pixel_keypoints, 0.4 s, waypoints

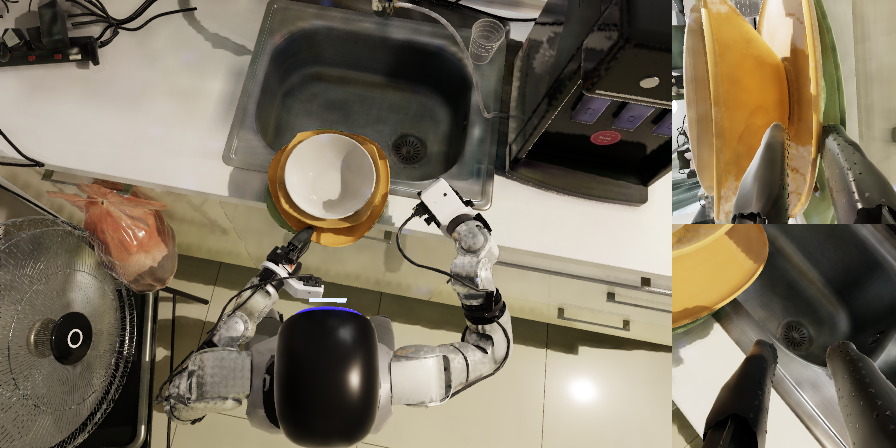R 178 -66 938, -31 -62 72, 79 -59 -18, 26. L -53 21 963, 56 -69 46, -14 48 87, 18. Camera 950, 1 -33 -94

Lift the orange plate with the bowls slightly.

R625508500585457499603438500 L435585506474520497475514513
